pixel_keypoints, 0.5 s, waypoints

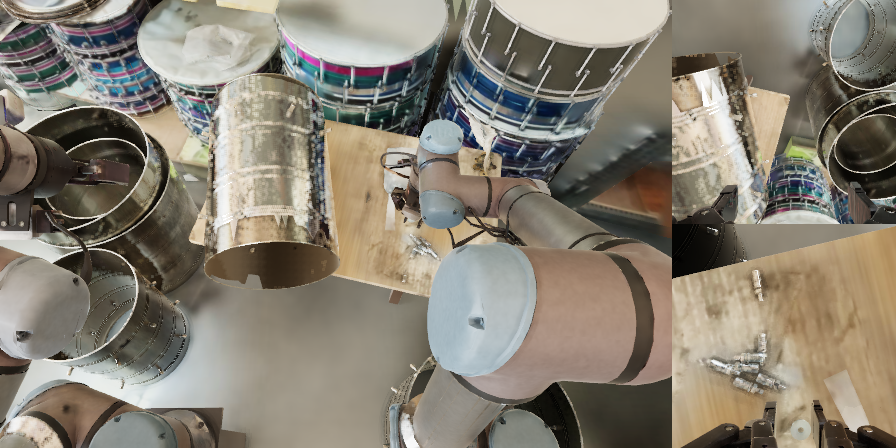R 194 -11 1019, 0 48 88, -89 -41 22, 30. L -371 -72 630, 0 -1 100, -100 0 0, 87. Camera 954, 1 -48 -88

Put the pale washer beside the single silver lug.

R588433523586478521572467520 L206416500226431500297431500
